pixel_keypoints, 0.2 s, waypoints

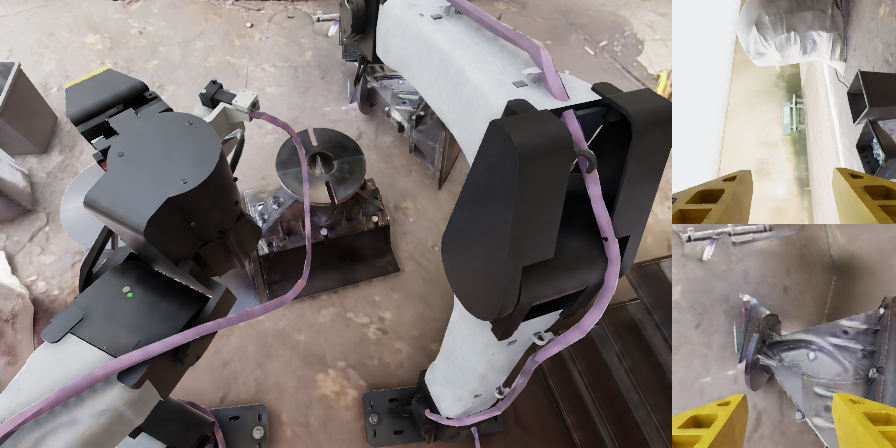R 73 -288 529, 22 -38 90, 98 10 -19, 44. L -209 -105 307, -68 -67 28, -6 44 90, 42. Camera 572, 5 -43 -90

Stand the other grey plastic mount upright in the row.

R488258646502268617537275600 L348456503294368507256288494
